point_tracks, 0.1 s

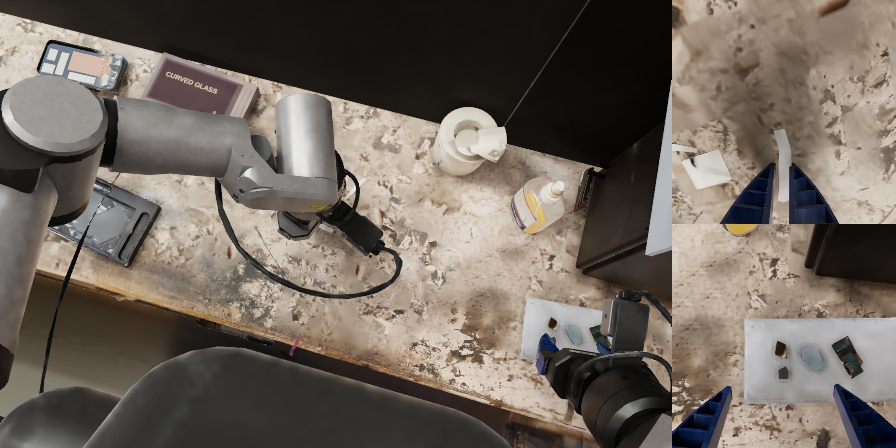R 318 165 786, 8 -21 97, 98 17 -5, 69. L -34 -9 924, 0 25 97, -57 80 -20, 9. Camera 905, 0 -25 -97
0: (607.1, 391.3, 0.669)
1: (541.1, 341.7, 0.788)
2: (607.8, 354.0, 0.784)
10: (311.3, 195.6, 0.808)
11: (309.2, 225.6, 0.921)
12: (319.8, 210.8, 0.927)

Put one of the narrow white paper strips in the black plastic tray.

0: (607.3, 391.4, 0.669)
1: (540.8, 341.7, 0.789)
2: (608.2, 354.1, 0.784)
10: (311.4, 195.8, 0.803)
11: (310.9, 223.5, 0.917)
12: (318.3, 213.3, 0.921)
